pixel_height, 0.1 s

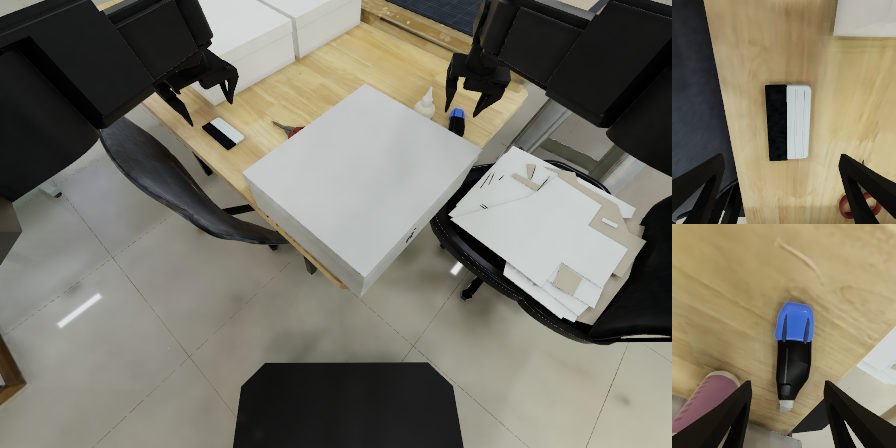R 257 417 514, -3 100 -1, 97 3 -24, 55. L -257 404 499, -2 100 1, 70 0 71, 90. Base. Camera 473, 0 87 50, 100 1 0

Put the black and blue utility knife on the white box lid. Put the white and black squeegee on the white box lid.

R464111050499501497499 L214118054496498496499 B500500500
